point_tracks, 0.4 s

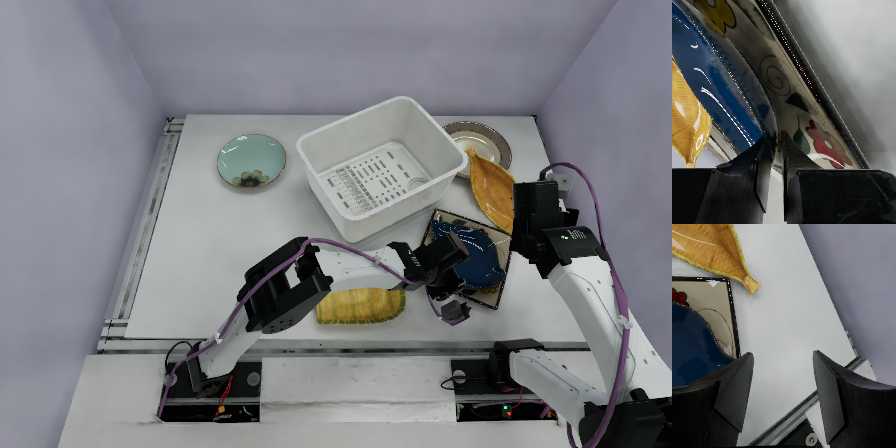R 428 38 772, 59 -13 80, 80 19 -56, 51. L 259 97 898, 59 21 78, -73 54 42, 7. Camera 863, 0 -50 -87
0: (533.7, 253.8, 0.677)
1: (525.0, 238.8, 0.792)
2: (563.3, 246.4, 0.752)
10: (423.3, 257.5, 0.805)
11: (439.3, 267.2, 0.903)
12: (448.9, 261.6, 0.892)

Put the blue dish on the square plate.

0: (533.7, 253.7, 0.677)
1: (524.8, 238.8, 0.792)
2: (563.2, 246.4, 0.752)
10: (425.8, 258.5, 0.814)
11: (436.9, 271.2, 0.917)
12: (453.5, 262.2, 0.898)
